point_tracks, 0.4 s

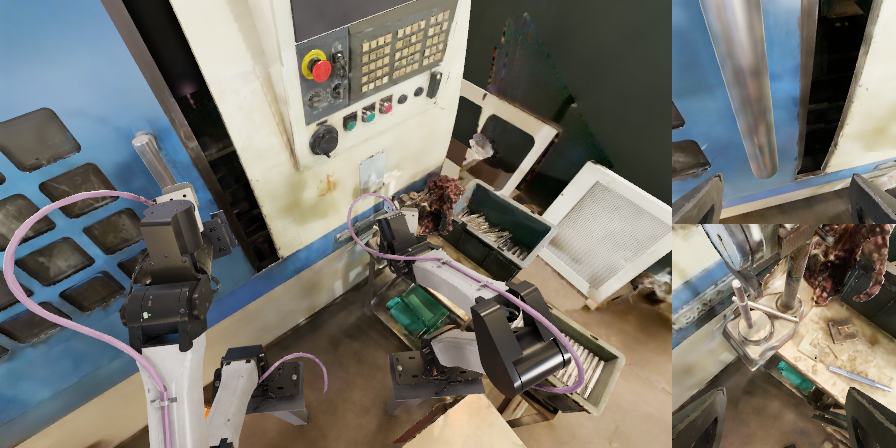R 178 46 894, 20 -15 97, 98 8 -18, 63. L -251 3 607, -29 -39 88, 93 -32 16, 66. Camera 1046, -3 -56 -83
0: (402.6, 251.8, 0.777)
1: (387.0, 239.9, 0.901)
2: (418.7, 242.6, 0.886)
10: (191.8, 257.1, 0.502)
11: (221.3, 218.2, 0.614)
12: (173.7, 233.7, 0.600)

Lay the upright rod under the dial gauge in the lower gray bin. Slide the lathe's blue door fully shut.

0: (369.8, 259.7, 0.891)
1: (374.2, 234.5, 0.995)
2: (395.1, 242.5, 0.975)
10: (174.6, 258.5, 0.488)
11: (197.1, 206.0, 0.585)
12: (146.6, 223.6, 0.567)
